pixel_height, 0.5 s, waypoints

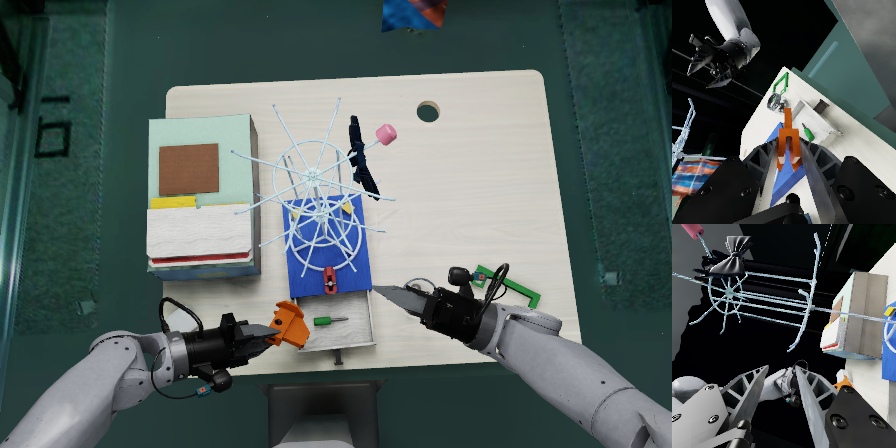R 68 902 113, -94 -16 30, -9 97 23, 32. L -108 1027 55, 87 43 23, -23 78 -59, 22. Camera 1163, 0 97 23, 100 0 0

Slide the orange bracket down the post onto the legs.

R373303237493493497501 L276334141510500496478
